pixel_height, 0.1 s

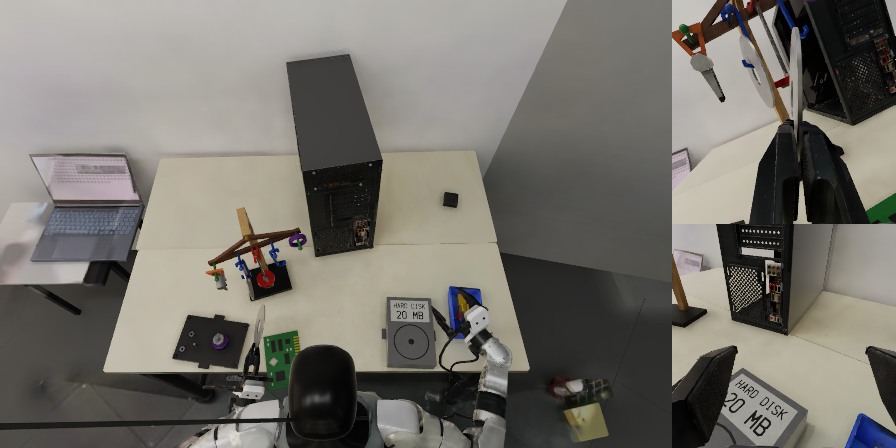R 256 962 365, -53 8 85, 85 -4 53, 81. L -227 997 261, 14 -29 95, 92 40 -1, 3. Camera 1147, -2 85 53, 100 3 0

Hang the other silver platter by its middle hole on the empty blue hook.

R447302185500500500501 L266338166504502478497
